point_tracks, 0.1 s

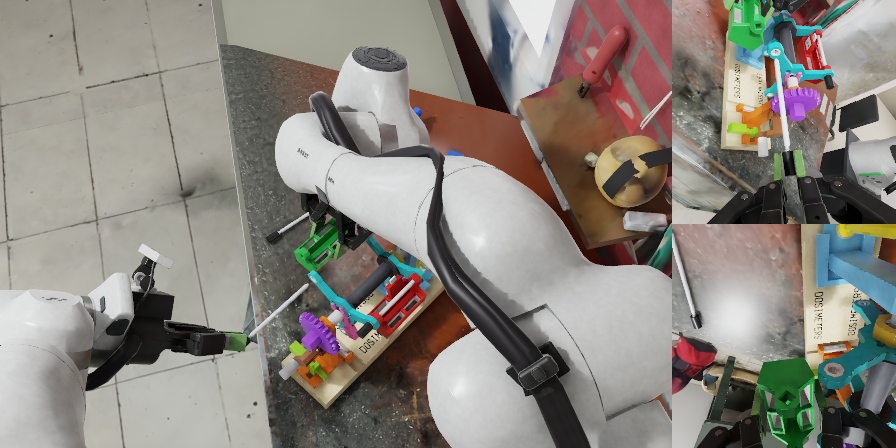R -12 26 1192, -19 66 72, 72 59 -35, 45. L -140 163 1083, 84 14 52, 52 5 -85, 12. Camera 1208, 0 -51 -86
0: (343.9, 186.1, 1.105)
1: (313.3, 228.2, 1.204)
2: (343.9, 253.8, 1.181)
10: (151.4, 335.8, 1.020)
11: (239.7, 343.3, 1.069)
12: (230.1, 339.3, 1.097)

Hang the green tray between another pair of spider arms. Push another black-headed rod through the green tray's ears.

0: (347.7, 189.8, 1.103)
1: (325.7, 239.4, 1.194)
2: (337.6, 249.3, 1.185)
10: (151.8, 335.4, 1.021)
11: (238.1, 342.2, 1.075)
12: (232.2, 339.7, 1.092)
